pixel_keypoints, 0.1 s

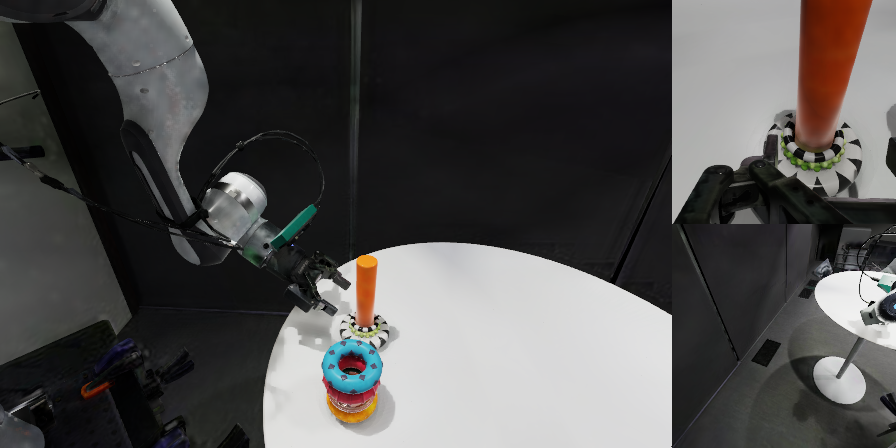R 12 153 672, 82 57 -3, -34 46 -82, 79. Camera 542, -1 -88 -47

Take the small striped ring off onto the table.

R462568516516595517499644511
